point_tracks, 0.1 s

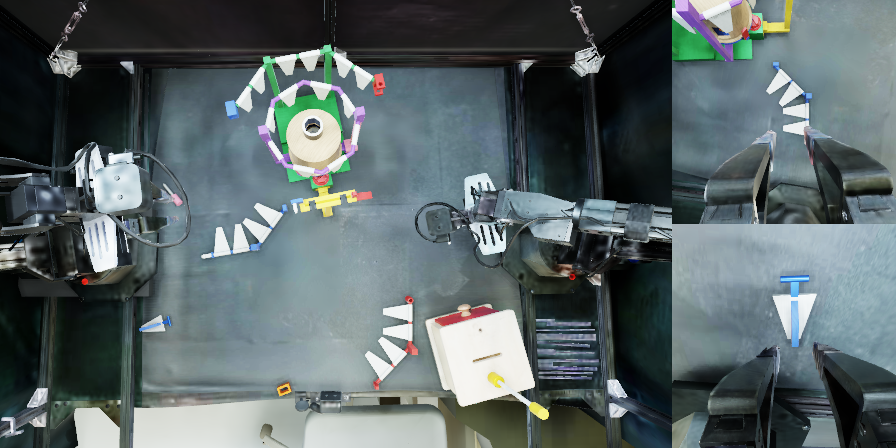R 297 -14 827, 10 7 99, -19 -98 8, 26. L -242 -21 557, 50 -2 87, 21 97 -10, 21. Camera 857, 2 -9 -100
0: (491.8, 212.2, 0.708)
1: (477.1, 228.0, 0.825)
2: (472.5, 207.2, 0.829)
10: (78.3, 208.3, 0.454)
11: (170.4, 223.7, 0.555)
12: (165.6, 195.9, 0.560)

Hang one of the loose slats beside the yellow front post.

0: (491.2, 212.2, 0.713)
1: (476.7, 227.8, 0.831)
2: (472.1, 207.0, 0.834)
10: (78.3, 208.3, 0.454)
11: (170.4, 223.8, 0.555)
12: (165.6, 195.8, 0.560)
